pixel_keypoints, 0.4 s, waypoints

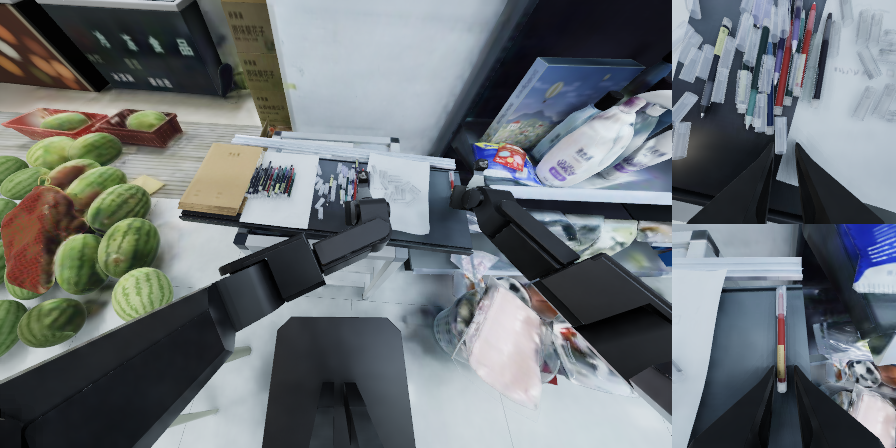R 385 -86 648, 10 -18 98, 99 14 -7, 21. L 71 -34 617, -4 -4 100, 100 -6 4, 24. Base. Camera 531, 1 -48 -88

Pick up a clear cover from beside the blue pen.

R642464500611459501627461500 L531482502528483501519483502 B500500498
